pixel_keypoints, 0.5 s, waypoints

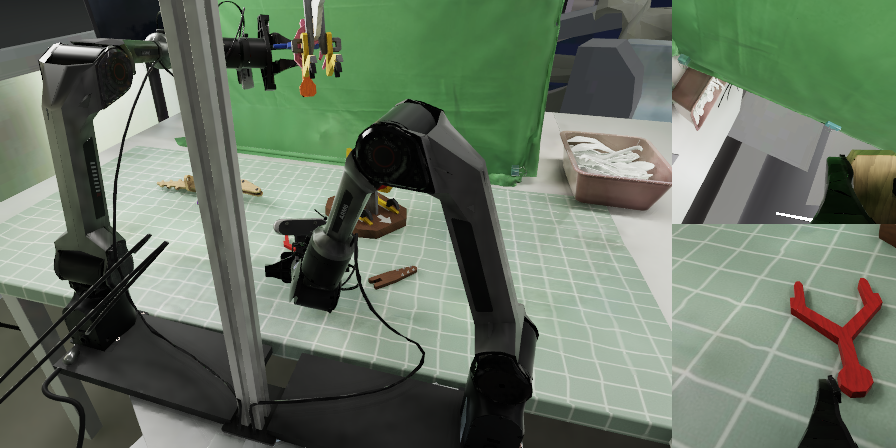R -59 69 814, -13 -8 99, 99 -5 13, 45. L -79 -356 908, 88 -14 44, -8 -99 -15, 24. Camera 531, 0 -84 -54

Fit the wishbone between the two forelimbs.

R473576563453557554483553553 L407246500463242502463256498
